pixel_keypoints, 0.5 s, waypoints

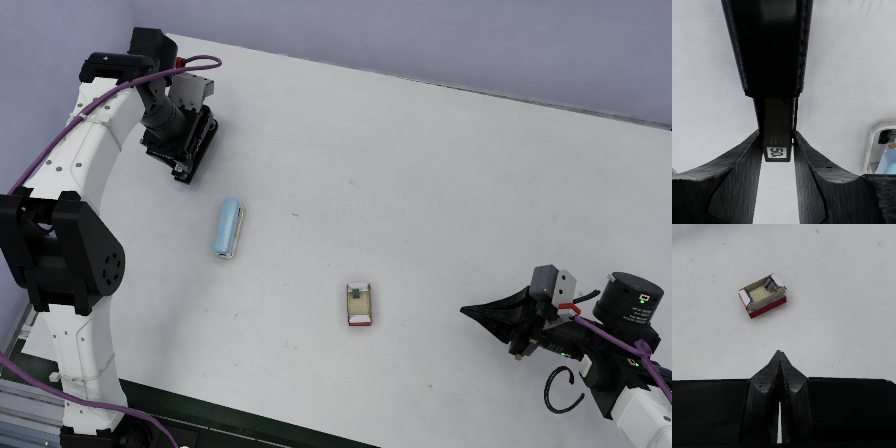R 203 131 646, -90 -30 31, 42 -78 47, 0. L -284 -114 798, 3 19 98, 95 30 -9, 23. Camera 763, 0 -35 -94

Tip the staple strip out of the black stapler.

R719675500633638500636621500 L327376523360416520350411518
